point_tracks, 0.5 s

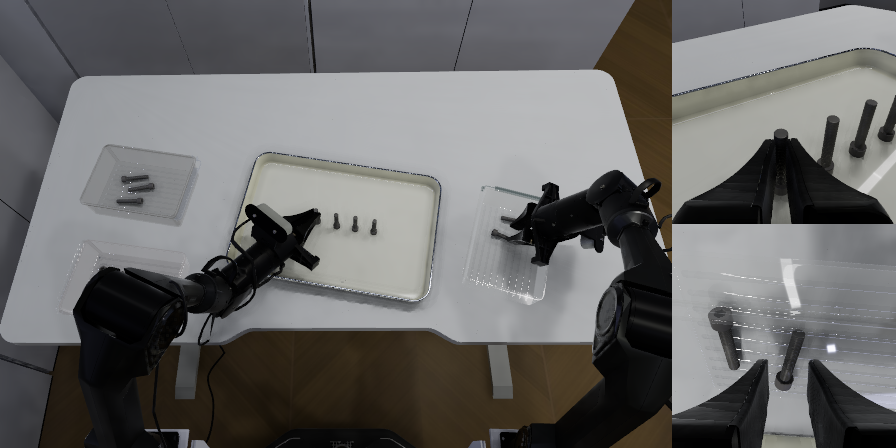R 328 17 909, -32 24 92, -27 91 -33, 22. L -44 -12 921, 63 -55 55, 76 58 -29, 6. Camera 869, -2 -44 -90
0: (567.9, 216.4, 0.799)
1: (520.0, 222.7, 0.916)
2: (516.6, 244.2, 0.902)
10: (265.0, 256.2, 0.856)
11: (317.1, 221.9, 0.917)
12: (306.3, 213.5, 0.925)

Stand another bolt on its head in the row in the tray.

0: (565.1, 219.3, 0.818)
1: (516.1, 228.8, 0.933)
2: (512.9, 249.6, 0.915)
10: (265.0, 256.2, 0.856)
11: (315.7, 220.8, 0.918)
12: (307.6, 214.5, 0.924)
